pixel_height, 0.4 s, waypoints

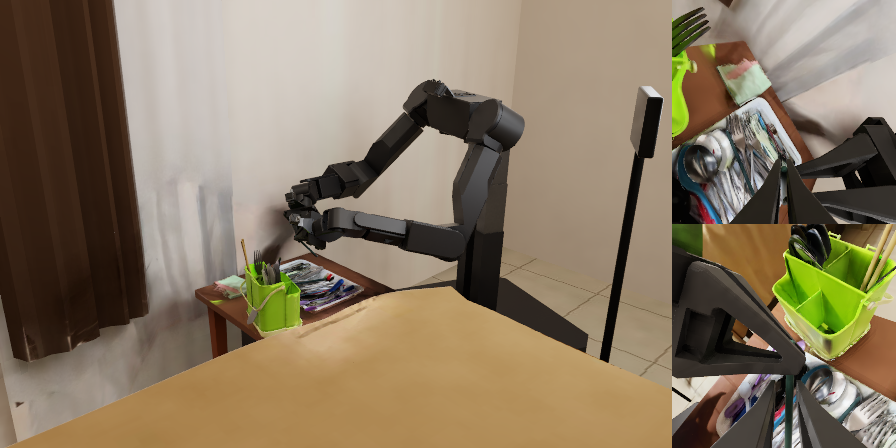R -104 675 1727, 0 59 -81, -94 28 20, 16. L -113 665 1702, -70 48 53, 5 -71 71, 4. Camera 868, 0 34 94, 100 0 0

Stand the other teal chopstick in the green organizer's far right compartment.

R302233200508507501500 L293232230487491502496
